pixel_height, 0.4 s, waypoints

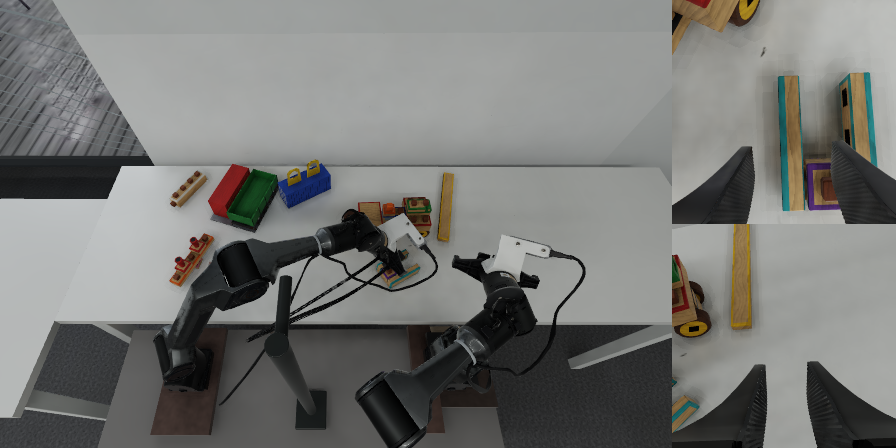R 335 692 355, 22 63 74, 96 -1 -28, 23. L 144 814 435, 41 88 24, 51 0 -86, 42. Camera 889, 0 84 54, 100 0 0

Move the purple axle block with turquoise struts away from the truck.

R488260197500500500499 L397257025500501500499
